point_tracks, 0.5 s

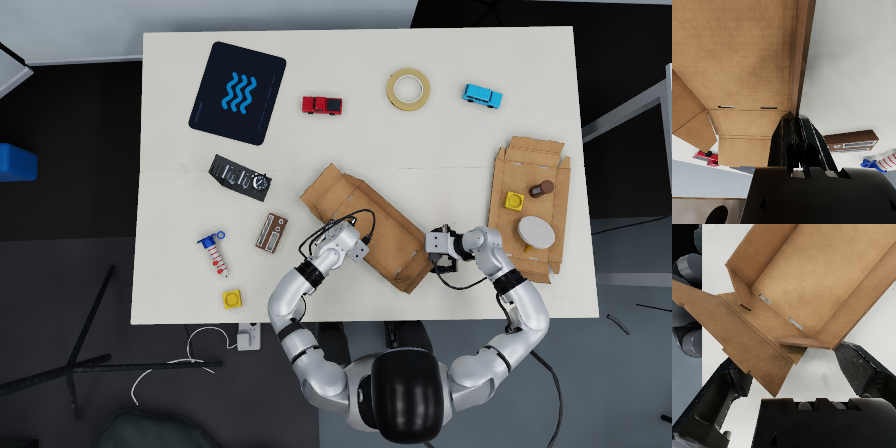R 237 73 1173, -54 21 82, 3 -96 27, 80. L -14 12 1187, -18 -10 98, -66 75 -5, 2. Camera 1222, 0 -11 -99
0: (465.9, 244.6, 1.075)
1: (430.1, 272.6, 1.160)
2: (429.0, 233.9, 1.186)
10: (339.7, 234.4, 1.069)
11: (327.8, 232.0, 1.186)
12: (333.6, 225.5, 1.187)

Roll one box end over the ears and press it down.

0: (452.4, 232.5, 1.067)
1: (417.1, 266.4, 1.138)
2: (419.1, 230.7, 1.185)
10: (339.7, 234.4, 1.069)
11: (327.9, 231.7, 1.186)
12: (333.1, 225.9, 1.187)
